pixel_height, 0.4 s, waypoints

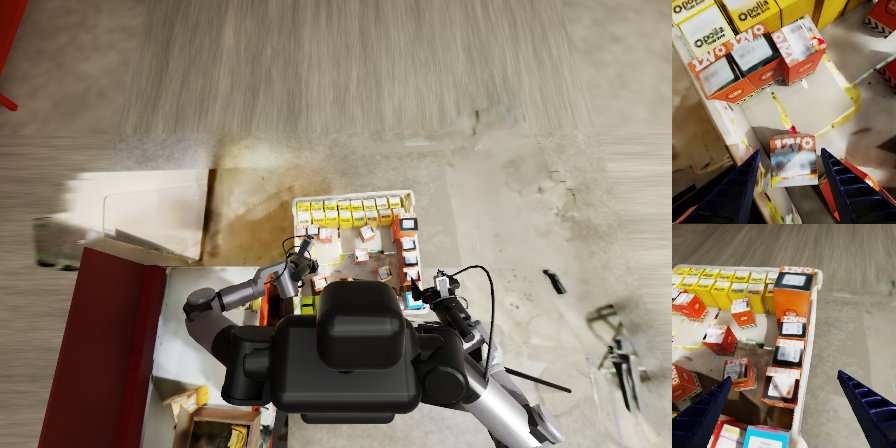R 312 1193 174, -25 57 78, 96 3 28, 103. L -133 1329 267, 21 87 45, 90 0 -43, 63. Camera 1450, -1 95 30, 100 1 0

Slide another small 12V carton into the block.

L310260078500496500501
